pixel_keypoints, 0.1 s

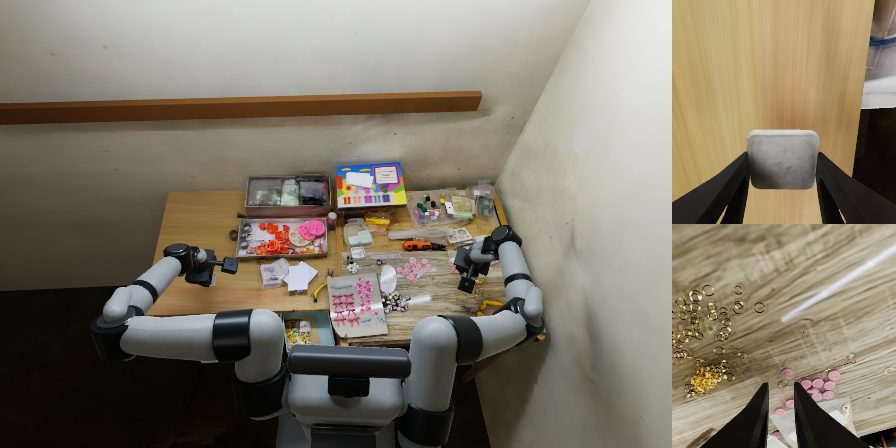R 416 158 1304, 0 53 85, -92 -33 21, 15. L -393 166 1234, -2 56 83, -3 83 -56, 41. Camera 1202, 1 -55 -84

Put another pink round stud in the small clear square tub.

R637549503629578503622574501 L362553500370593502374570498
